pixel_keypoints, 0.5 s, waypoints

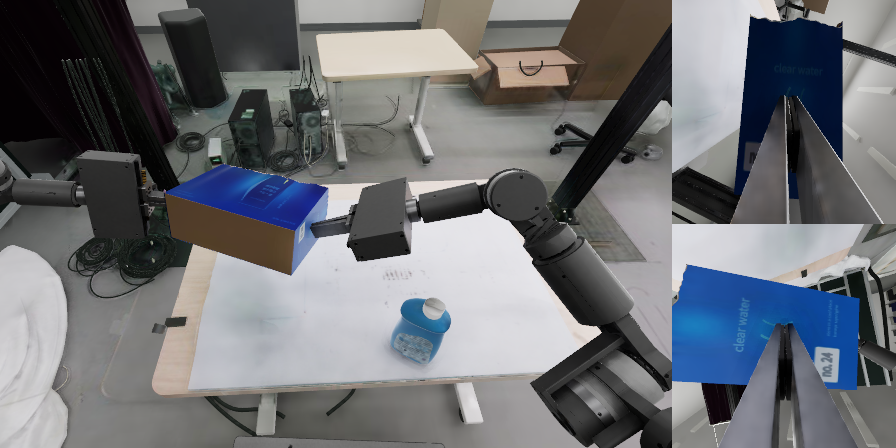R -29 10 567, -91 19 37, -20 59 -78, 0. L -293 -46 623, 97 4 25, 16 -87 -47, 0. Base. Head 2 48. Camera 655, 0 -67 -74

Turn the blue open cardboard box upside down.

R545481503482501502479505497 L275461487347457497346473485 B500500500 E500499
